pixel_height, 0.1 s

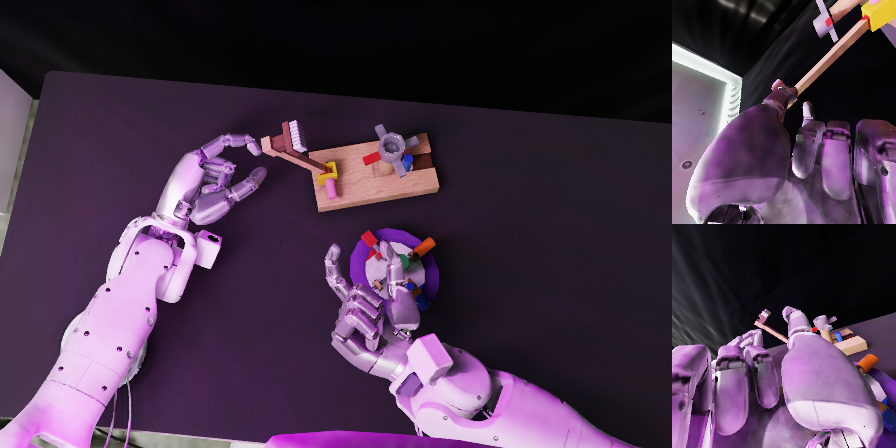R 33 747 160, -15 -52 84, 97 -22 3, 53, tips -53 -65 201, -49 -129 201, -24 -78 97, -4 -79 90, 16 -86 80. L -111 786 303, 97 0 26, -26 7 96, 20, tips -42 85 193, -41 113 193, -24 82 99, -5 83 92, 16 87 82. Camera 953, 0 97 26, 100 0 0

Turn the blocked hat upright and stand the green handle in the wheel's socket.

R380262182479509513503t500500500i500500500 L259161168500500500503t500501500i500500500m500500500r500500500
